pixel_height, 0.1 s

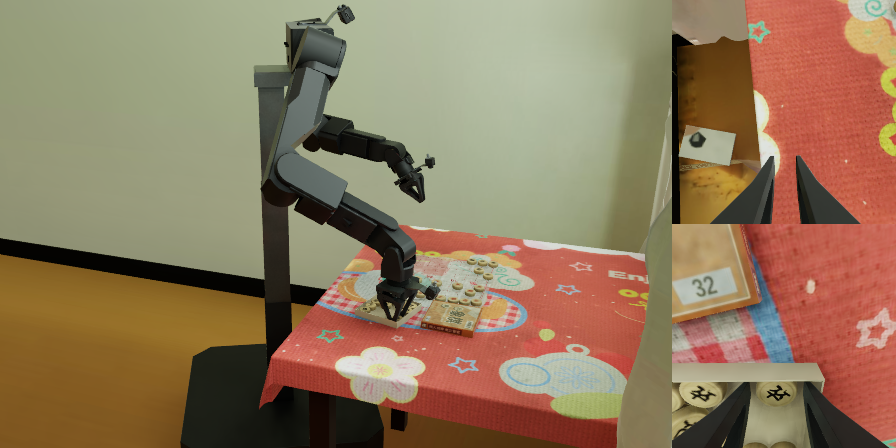R 146 779 1490, -1 100 0, -57 0 -82, 38. L 273 686 2120, 50 83 -25, -44 0 -90, 16. Base. Camera 797, 0 34 94, 100 0 0

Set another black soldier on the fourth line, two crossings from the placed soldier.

R397316018500500500486 L421198111500500500499 B500500500
